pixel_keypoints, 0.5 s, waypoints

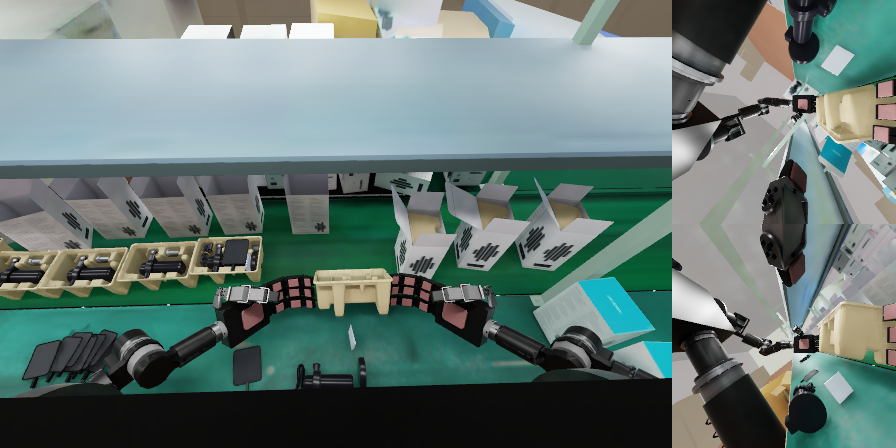R 220 192 742, -55 -83 3, -72 49 49, 117, tips -39 84 166, 71 205 221, 73 227 192, 69 250 164. L -126 196 742, 53 -85 -2, -73 -44 -53, 117, tips -34 -92 162, 59 -212 206, 58 -234 177, 54 -256 148. Base. Camera 938, 1 -61 -79

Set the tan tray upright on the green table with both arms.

R616672537617606517570627525t500500500i500500500m501500500r495503503 L437673536437610516480626523t500500500i500500500m500500500r500500500 B500500501
